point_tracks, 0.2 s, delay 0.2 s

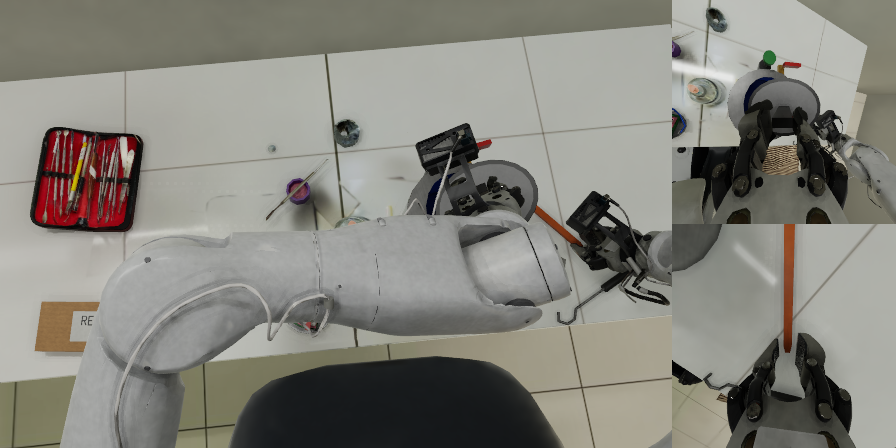R 454 35 1001, -36 -10 93, 68 -70 19, 24. L 200 -46 751, 13 -39 91, 89 -36 -28, 25. Camera 993, 0 -26 -97
0: (636.3, 252.0, 0.890)
1: (572.6, 250.9, 0.997)
2: (586.5, 234.3, 1.005)
10: (490.5, 225.2, 0.642)
11: (494.9, 185.2, 0.745)
12: (464.0, 197.2, 0.757)

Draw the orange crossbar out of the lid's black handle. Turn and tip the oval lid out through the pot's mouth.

0: (646.9, 251.8, 0.859)
1: (581.8, 248.9, 0.969)
2: (599.1, 235.3, 0.977)
10: (431.6, 230.2, 0.626)
11: (452.8, 191.0, 0.724)
12: (438.5, 194.5, 0.733)
